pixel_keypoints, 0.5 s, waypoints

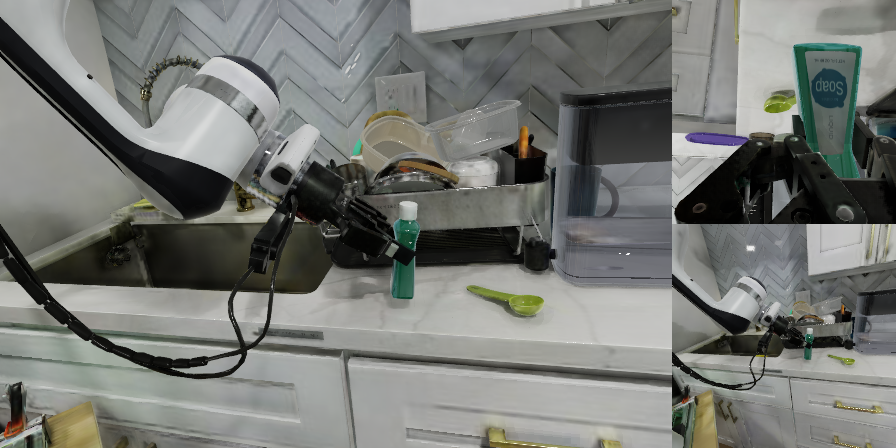R 91 32 562, 85 52 9, 10 -32 94, 37. Camera 306, -11 -94 -32

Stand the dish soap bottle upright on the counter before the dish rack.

R490491509571549537569540475
